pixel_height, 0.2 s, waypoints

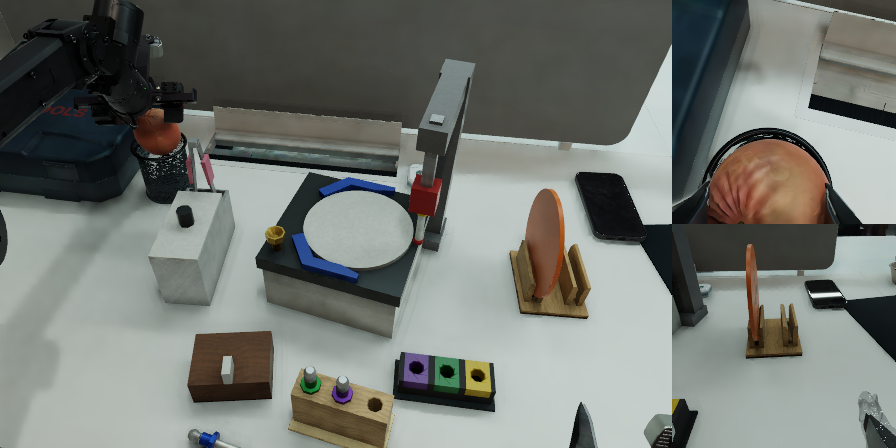R 278 474 218, 16 15 98, 99 1 -16, 88. L -291 459 713, -4 78 63, 100 -1 6, 54. Camera 606, 0 70 72, 100 0 0

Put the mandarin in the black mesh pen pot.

R635426133 L155128127497500500460
